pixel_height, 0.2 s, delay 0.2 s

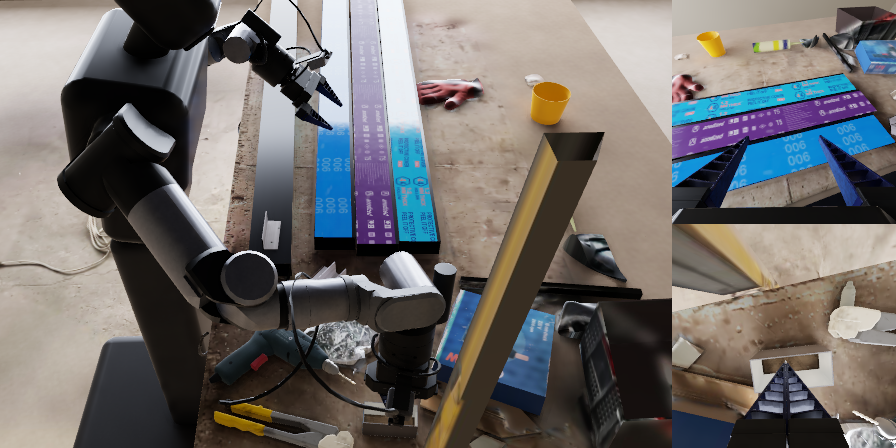R 104 1015 558, -5 95 -29, -99 0 16, 3. L -3 869 1296, 79 58 -19, -23 -1 -97, 103. Camera 1044, 0 69 72, 100 0 0

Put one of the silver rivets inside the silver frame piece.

R394421021499500500497
